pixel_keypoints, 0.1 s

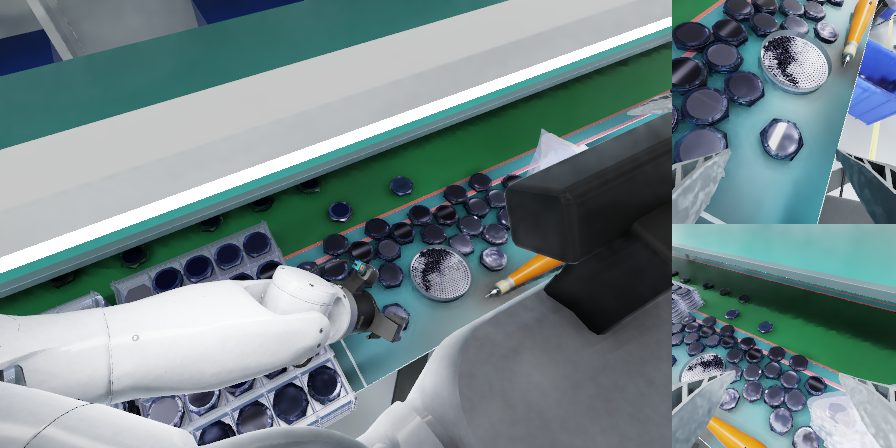R 484 -163 649, -67 0 74, 57 -64 51, 82. L 75 151 679, 50 16 85, 78 35 -52, 83. Camera 727, 0 -58 -82

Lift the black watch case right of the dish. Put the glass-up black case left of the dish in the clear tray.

R854374560758417558773375557 L510635500569653500519611500
